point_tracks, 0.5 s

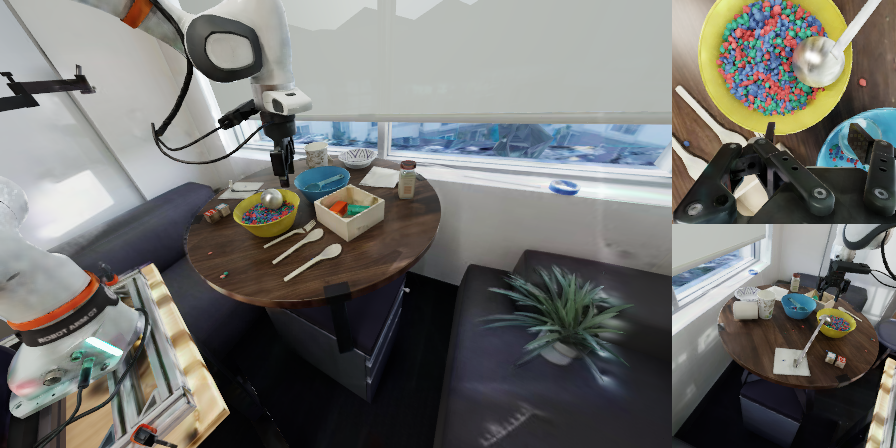R -126 -120 592, 1 77 63, 2 -63 77, 72. Camera 373, -10 -79 -60
0: (280.5, 131.3, 0.517)
1: (284.5, 187.4, 0.557)
2: (291.1, 170.6, 0.628)

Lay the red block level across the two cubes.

0: (319.5, 133.6, 0.507)
1: (311.6, 189.2, 0.553)
2: (325.1, 172.3, 0.620)
